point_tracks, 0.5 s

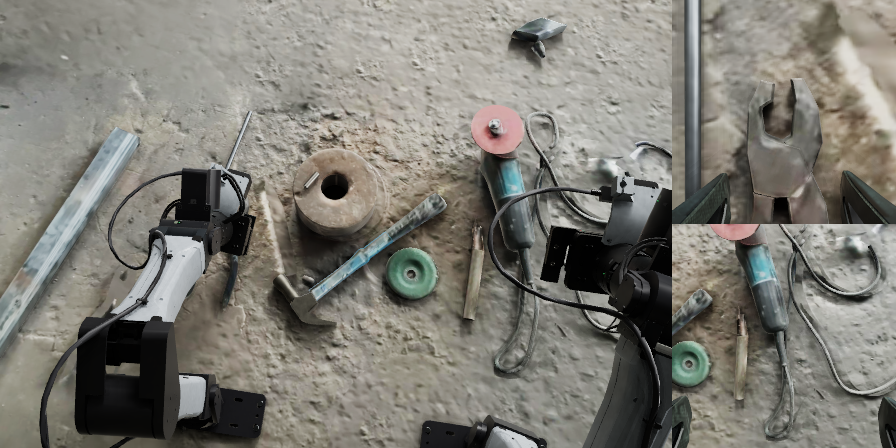R 321 31 768, 7 -20 98, 99 14 -4, 98. L -185 0 1071, 10 -9 99, 96 26 -8, 60. Camera 1049, 0 -27 -96
0: (629.5, 276.5, 0.651)
1: (544.1, 242.6, 0.770)
2: (638.7, 255.5, 0.765)
10: (209.6, 231.5, 0.953)
11: (252.3, 230.2, 1.068)
12: (209.2, 218.3, 1.074)

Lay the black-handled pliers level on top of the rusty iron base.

10: (210.6, 225.1, 0.957)
11: (252.5, 225.6, 1.074)
12: (210.1, 214.3, 1.080)
